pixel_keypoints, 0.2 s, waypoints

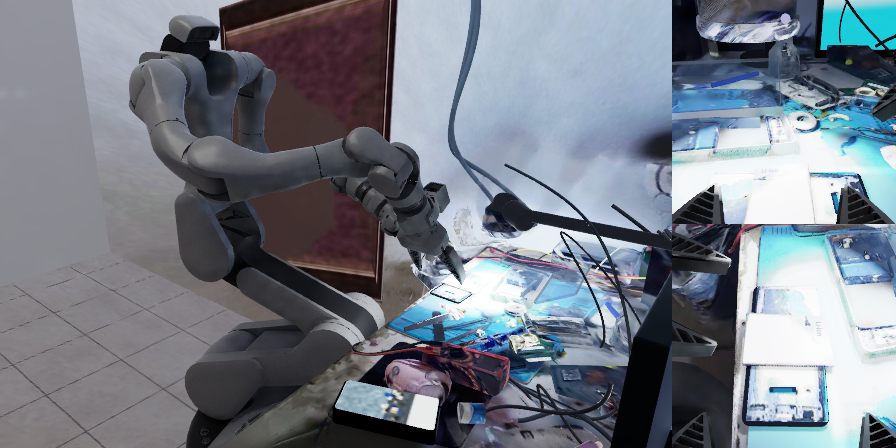R 235 106 1235, 38 62 69, 75 22 -62, 94. L 255 67 1354, 68 60 -43, -67 26 -70, 75. Base. Camera 604, 0 -94 -34

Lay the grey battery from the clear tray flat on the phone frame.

done
